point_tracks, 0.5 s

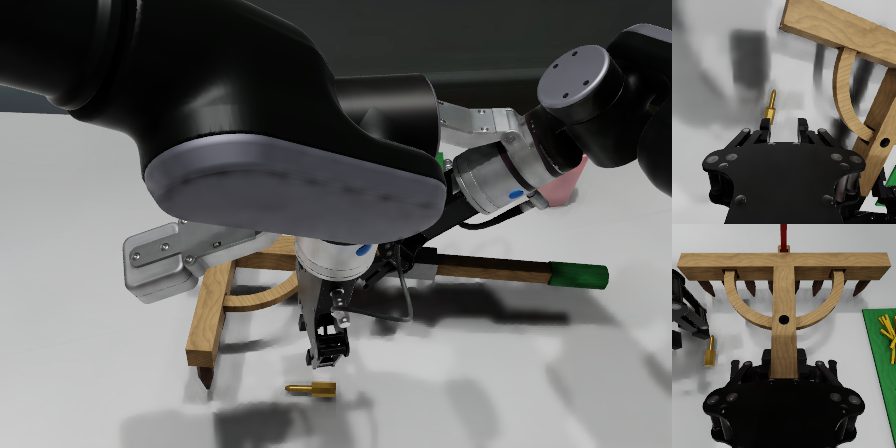R 17 29 684, -73 45 50, 6 -70 71, 24. L -18 96 612, -13 59 79, -21 -80 56, 25. Camera 577, 5 -71 -71
0: (457.8, 194.2, 0.623)
1: (353.0, 271.5, 0.668)
2: (354.9, 237.8, 0.699)
10: (331.9, 258.8, 0.517)
11: (309.1, 314.3, 0.625)
12: (319.6, 361.8, 0.599)

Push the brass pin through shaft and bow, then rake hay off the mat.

0: (457.9, 194.1, 0.623)
1: (353.5, 261.9, 0.677)
2: (354.4, 246.5, 0.691)
10: (356.1, 269.0, 0.538)
11: (329.9, 335.7, 0.640)
12: (331.3, 380.9, 0.608)
